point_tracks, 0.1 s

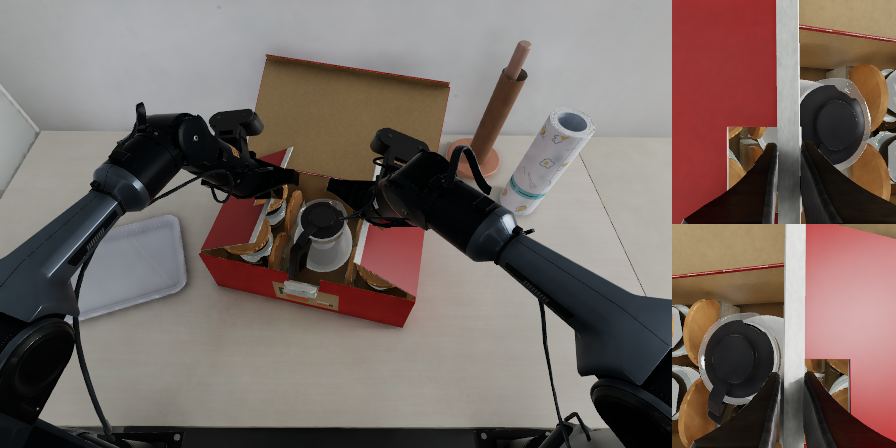R 54 -26 621, -15 5 99, 93 34 13, 13. L -109 -57 642, 36 19 91, 93 2 -37, 13. Camera 718, 1 -54 -84
0: (390.6, 199.8, 0.503)
1: (359.7, 204.4, 0.619)
2: (378.3, 211.4, 0.623)
10: (228.3, 167.8, 0.533)
11: (280.5, 190.6, 0.636)
12: (263.5, 190.8, 0.648)

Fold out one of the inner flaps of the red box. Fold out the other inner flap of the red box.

0: (418.1, 191.0, 0.467)
1: (390.4, 196.0, 0.587)
2: (408.7, 201.4, 0.588)
10: (198.0, 147.3, 0.500)
11: (251.1, 168.9, 0.612)
12: (234.9, 167.8, 0.620)
